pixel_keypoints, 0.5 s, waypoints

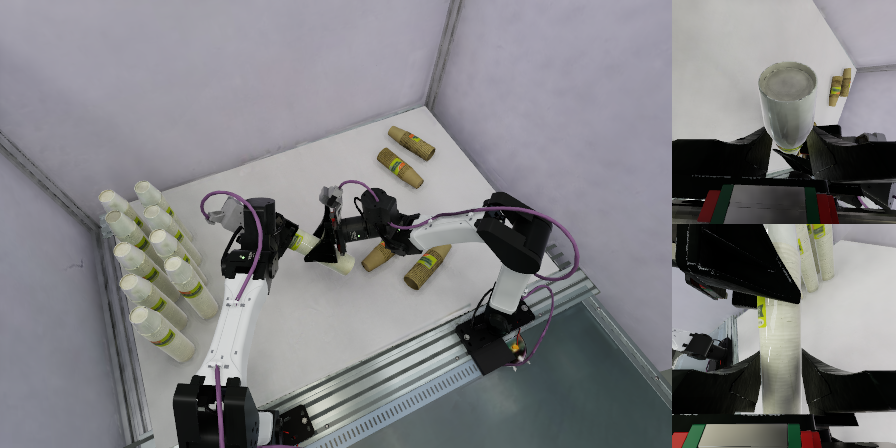R -64 61 936, -98 17 8, -3 -54 84, 49. L -121 19 910, -6 -30 95, 54 -81 -22, 46. Camera 1002, 0 -51 -86

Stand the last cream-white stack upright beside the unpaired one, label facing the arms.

R522524493472554481472522491 L442538499452495499440522497
